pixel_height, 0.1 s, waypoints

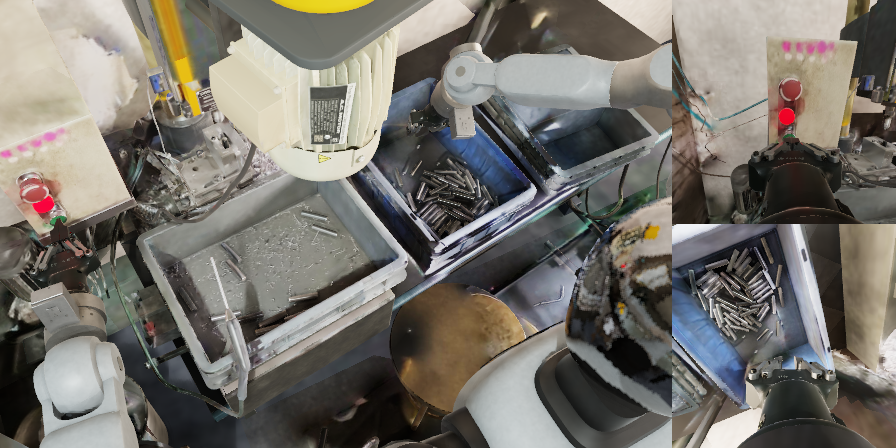R 177 1014 888, -25 91 33, -96 -19 -21, 23. L -438 770 493, -40 17 90, 91 1 41, 1. Camera 1031, 0 84 54, 100 0 0

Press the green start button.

R413135017500500500501 L059222260500500499499
